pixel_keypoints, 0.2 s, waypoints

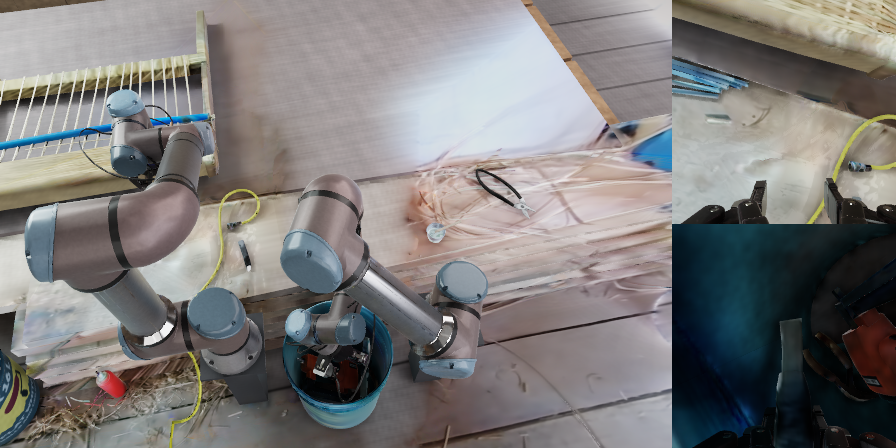R 78 397 1479, 56 48 67, -73 -10 68, 31. L -474 -102 1402, 0 55 84, 88 -40 26, 49. Camera 1363, 0 -55 -83

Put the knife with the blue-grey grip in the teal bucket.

R504690515528710521524707507 L315402500342436501314453499
